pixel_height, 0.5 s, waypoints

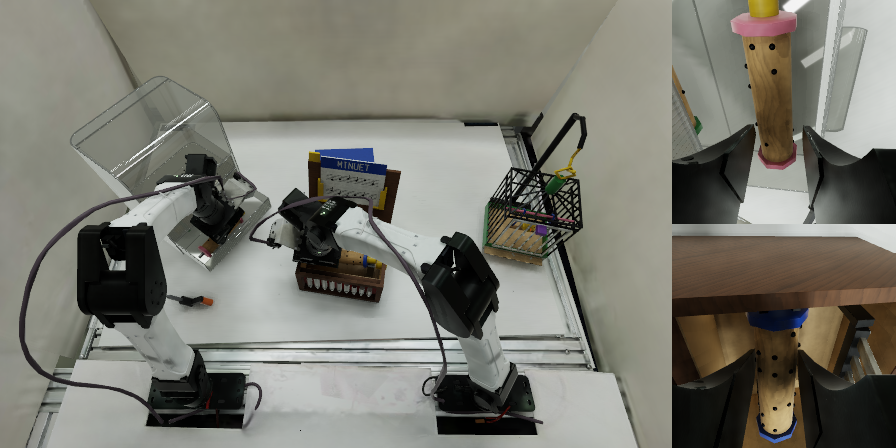R -22 799 373, -16 96 21, 14 -19 97, 34. L -310 825 447, 5 96 26, 80 12 -59, 40. Camera 882, -1 87 50, 100 1 0

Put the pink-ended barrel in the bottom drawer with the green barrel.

R327255081500501503466 L215223092505498502500
